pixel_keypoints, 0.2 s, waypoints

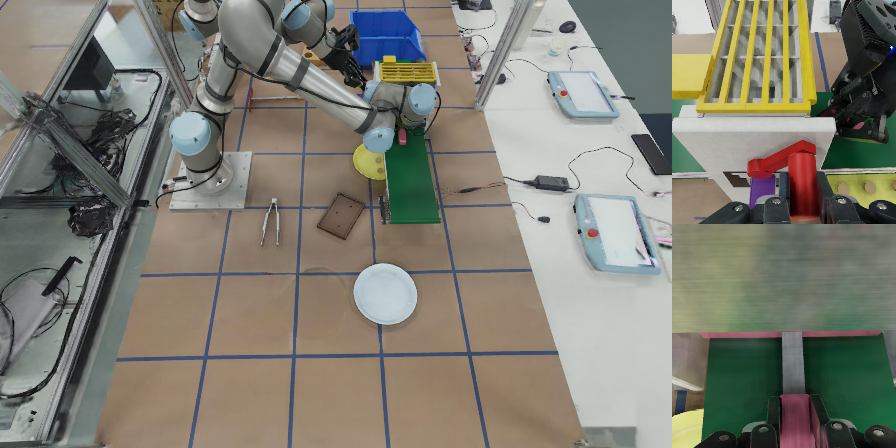R 233 -338 1238, 1 -1 100, 100 1 -1, 25. L 91 -457 1144, 68 37 64, -1 87 -50, 21. Camera 998, -1 -50 -87

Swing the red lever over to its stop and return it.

R572343500562358500569358500 L503243501528285504528276499
